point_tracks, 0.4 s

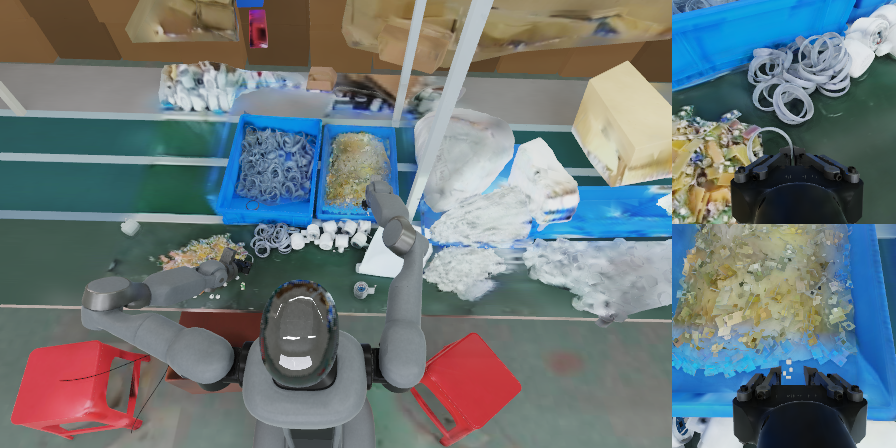R 155 -66 1667, -1 18 98, 100 3 0, 30. L -356 165 1546, 24 -3 97, 90 38 -21, 4. Camera 1427, 2 -54 -84
0: (372.9, 203.4, 1.549)
1: (364.6, 209.4, 1.667)
2: (375.5, 209.7, 1.667)
10: (237.2, 267.3, 1.430)
11: (254.0, 264.2, 1.544)
12: (249.0, 261.9, 1.549)

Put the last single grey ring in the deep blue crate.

0: (372.8, 202.3, 1.500)
1: (364.0, 208.8, 1.618)
2: (375.3, 209.1, 1.618)
10: (236.7, 263.4, 1.410)
11: (253.4, 260.3, 1.524)
12: (249.3, 258.4, 1.529)
